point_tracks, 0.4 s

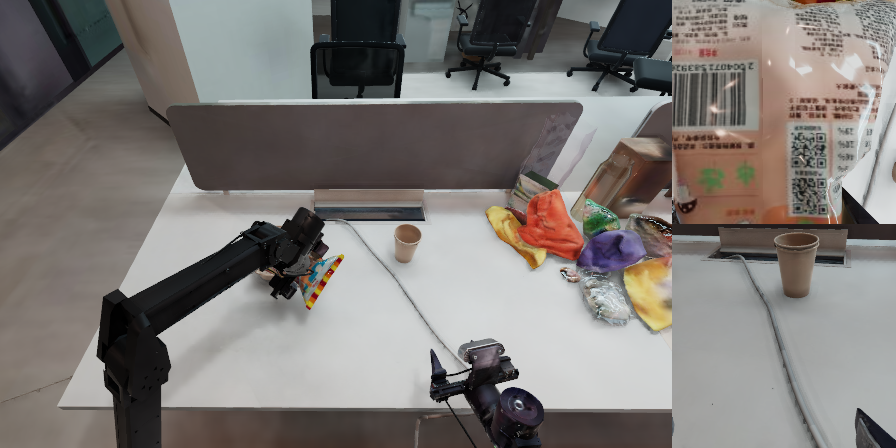R 241 259 706, -21 -49 85, 98 -14 16, 88. L -74 109 816, 9 28 95, 60 -78 18, 72. Camera 807, -1 -70 -72
0: (488.5, 406.1, 0.604)
1: (429.6, 356.5, 0.698)
2: (478.4, 345.9, 0.714)
10: (294.4, 260.9, 0.701)
11: (316.6, 254.7, 0.824)
12: (292.6, 286.0, 0.808)

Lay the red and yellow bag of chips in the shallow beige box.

0: (488.5, 406.1, 0.604)
1: (429.6, 356.5, 0.697)
2: (478.4, 345.9, 0.714)
10: (274.7, 245.6, 0.728)
11: (299.7, 248.4, 0.843)
12: (284.2, 262.7, 0.840)
